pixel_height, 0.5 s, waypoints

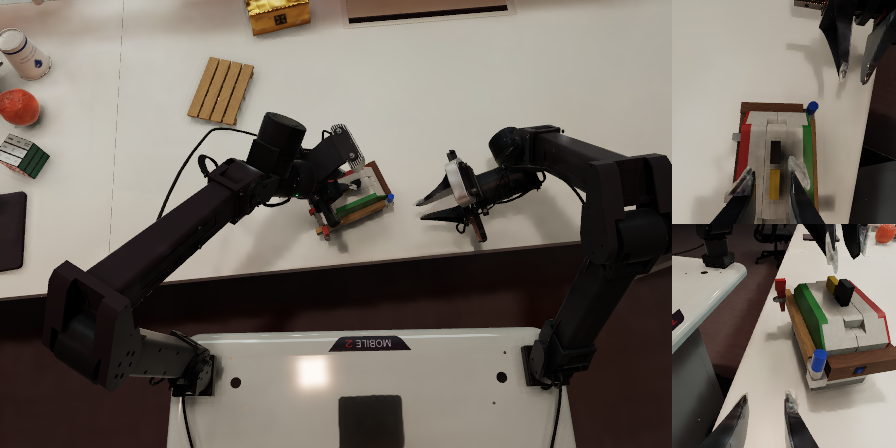R 156 817 310, -92 32 -24, -25 -1 97, 21. L 7 762 340, 64 71 29, 42 -1 -91, 23. Camera 902, 0 95 33, 100 1 0

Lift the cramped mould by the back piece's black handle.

R425210085500500500501 L358181113501500499501
